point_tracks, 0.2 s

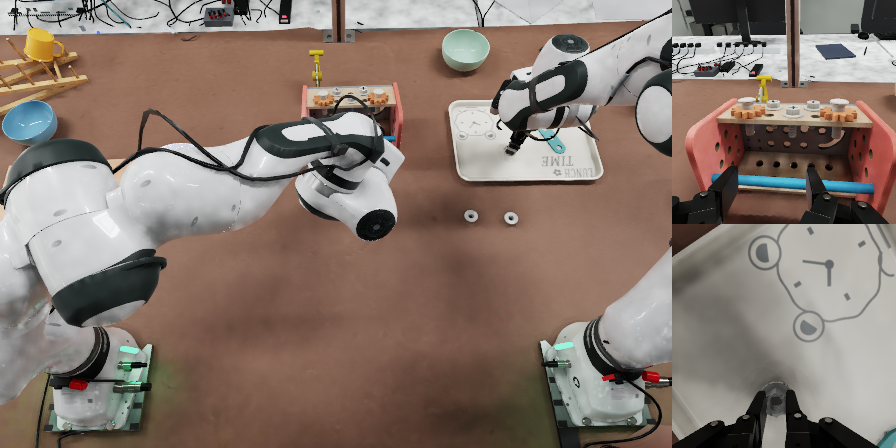R 464 -202 1223, 2 42 91, 49 -79 36, 20. L 32 -198 1059, -9 -58 81, 100 -8 6, 59. Camera 1049, -2 -44 -90
0: (528.7, 118.4, 1.114)
1: (509.7, 152.7, 1.215)
2: (514.9, 141.7, 1.230)
10: (357.0, 161.9, 0.962)
11: (367.4, 136.0, 1.062)
12: (332.9, 138.4, 1.057)

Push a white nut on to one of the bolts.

0: (528.7, 110.0, 1.078)
1: (510.8, 143.9, 1.182)
2: (513.3, 138.1, 1.190)
10: (376.8, 169.7, 0.979)
11: (386.8, 139.9, 1.071)
12: (353.8, 141.3, 1.069)
